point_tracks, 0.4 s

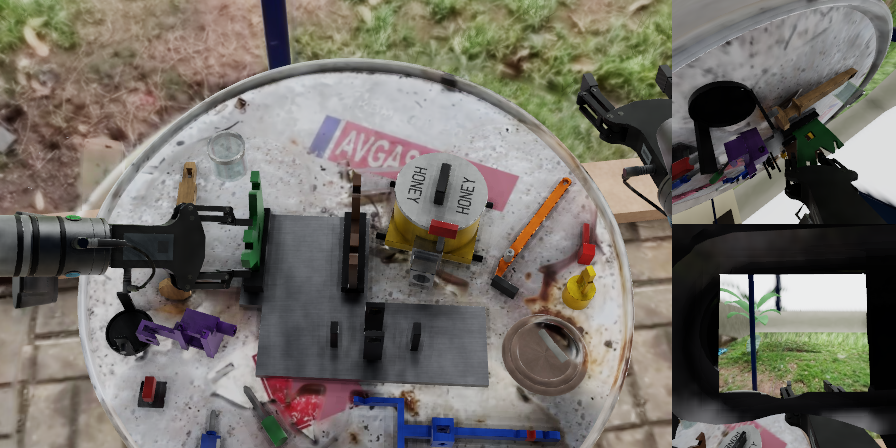R 273 -130 765, -12 -70 70, 99 -12 5, 66. L -106 25 870, 87 3 49, 4 -100 -1, 47. Camera 846, 0 -51 -86
0: (681.9, 169.0, 0.680)
1: (583.8, 90.1, 0.763)
2: (673.3, 80.0, 0.767)
10: (123.2, 246.0, 0.811)
11: (237.4, 216.1, 0.869)
12: (235.0, 279.3, 0.870)

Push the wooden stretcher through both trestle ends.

10: (81.3, 229.7, 0.760)
11: (203.0, 203.6, 0.829)
12: (191.5, 273.3, 0.836)
